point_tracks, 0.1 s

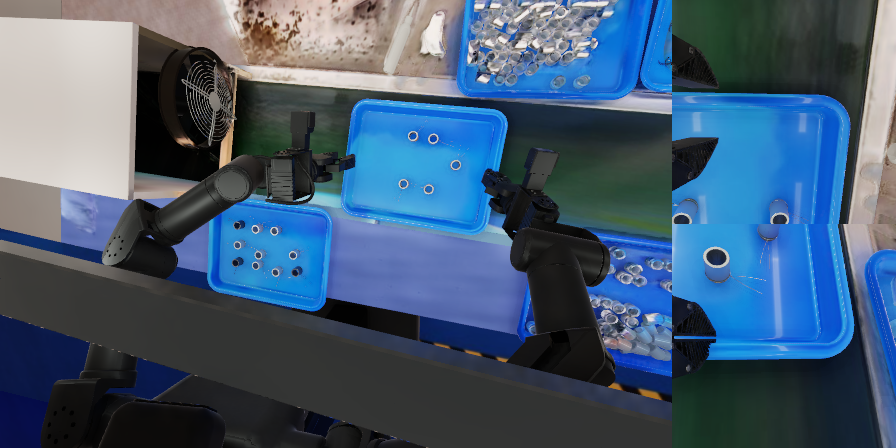R 381 -119 882, 1 -50 86, 99 11 6, 3. L 19 -167 917, 51 -30 80, 86 19 -47, 45. Camera 977, -27 14 -95
0: (512.6, 196.7, 0.779)
1: (487.7, 174.6, 0.882)
2: (496.7, 175.8, 0.883)
10: (317.3, 166.6, 0.821)
11: (354.8, 159.6, 0.902)
12: (332.6, 156.9, 0.932)

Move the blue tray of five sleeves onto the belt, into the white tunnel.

0: (512.6, 196.6, 0.779)
1: (488.2, 174.7, 0.882)
2: (496.2, 175.7, 0.883)
10: (317.3, 167.2, 0.822)
11: (354.9, 160.3, 0.902)
12: (332.7, 157.5, 0.933)
